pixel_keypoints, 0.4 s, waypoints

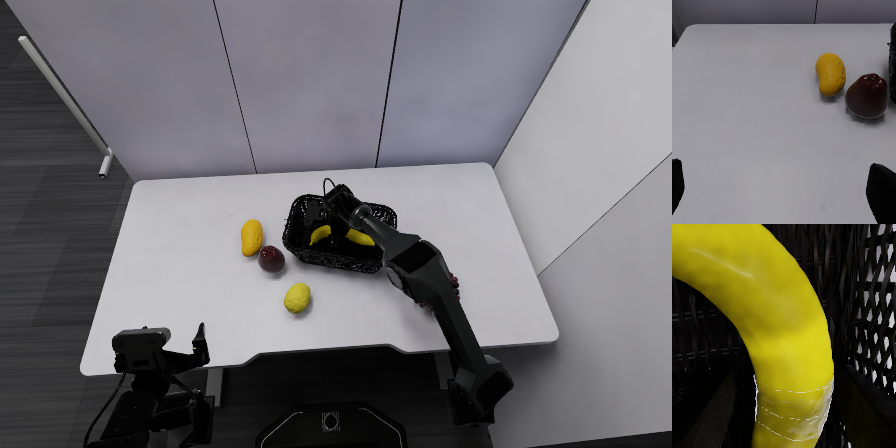R 15 25 1059, 3 37 93, 21 -91 35, 57. L -312 208 698, -10 -44 89, 99 -4 9, 100. Camera 925, 0 -55 -84

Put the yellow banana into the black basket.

R509471403503515418511471417 L316739500
